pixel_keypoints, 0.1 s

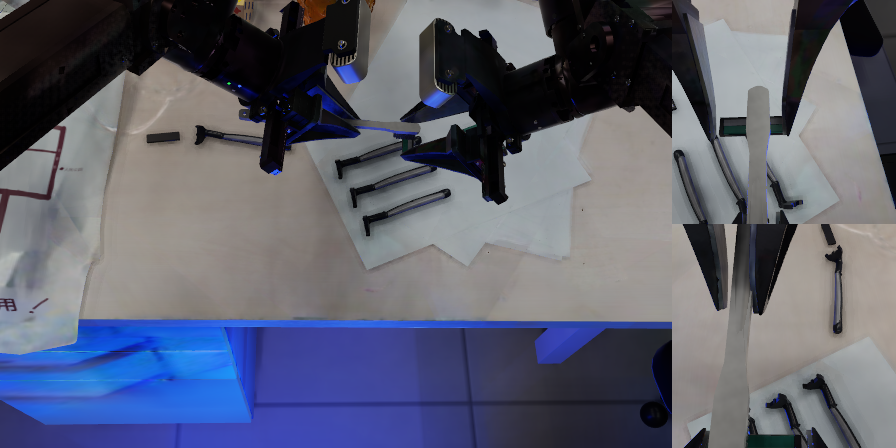R 77 -80 658, -80 23 56, 6 -89 45, 37. L 11 -92 634, 76 34 56, -9 90 -43, 10. Camera 697, 5 -44 -89

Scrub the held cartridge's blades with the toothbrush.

R700313500580388513580362488 L411267519514369523516343517
